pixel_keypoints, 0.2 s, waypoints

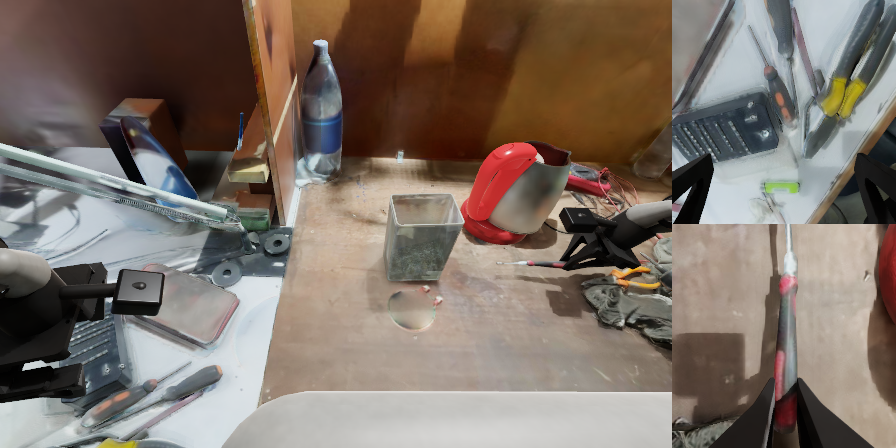R 448 76 641, -40 59 70, 9 -74 67, 13. L -289 145 381, -6 70 71, 25 70 -67, 89. Base. Camera 557, 0 -70 -72

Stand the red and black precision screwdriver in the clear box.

R794497489733559499728546486 L187601500236766496262625504
